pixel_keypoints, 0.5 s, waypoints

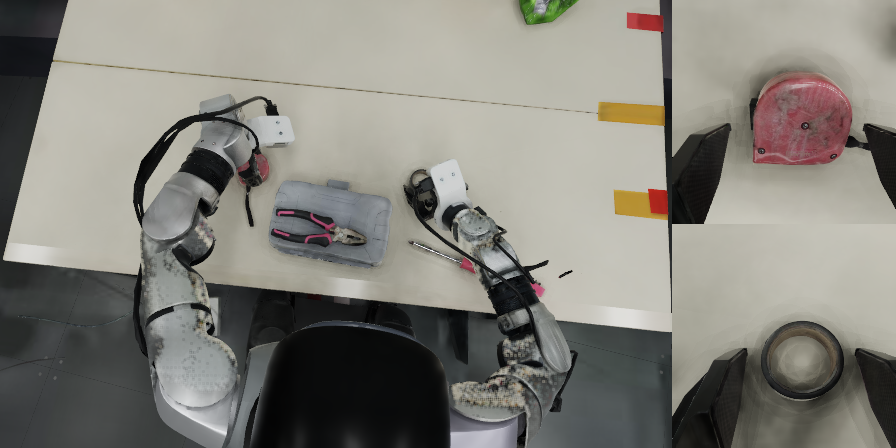R 157 -73 778, -33 -56 76, 91 -40 10, 60. L -149 -107 764, 4 21 98, 28 94 -21, 74. Camera 755, 1 -21 -98

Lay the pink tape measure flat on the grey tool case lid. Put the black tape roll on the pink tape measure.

R622495500566454499607426500 L398373516424449514411375514
